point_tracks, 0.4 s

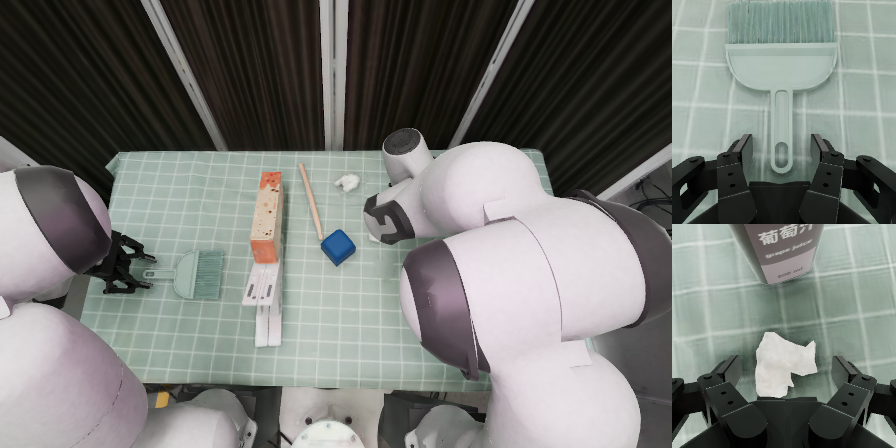R 220 -17 970, 30 41 86, -17 91 -38, 81. L -458 117 912, 46 33 82, 0 93 -38, 52. Camera 915, 1 -38 -93
0: (415.5, 195.3, 0.867)
1: (422.9, 200.3, 0.989)
2: (419.5, 235.6, 0.951)
10: (98.8, 259.7, 0.813)
11: (144.5, 287.0, 0.898)
12: (150.1, 258.2, 0.925)

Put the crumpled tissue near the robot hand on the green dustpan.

0: (415.1, 195.5, 0.869)
1: (421.5, 209.7, 0.981)
2: (419.9, 225.9, 0.964)
10: (63.4, 260.7, 0.752)
11: (117.6, 294.4, 0.832)
12: (122.5, 249.7, 0.872)
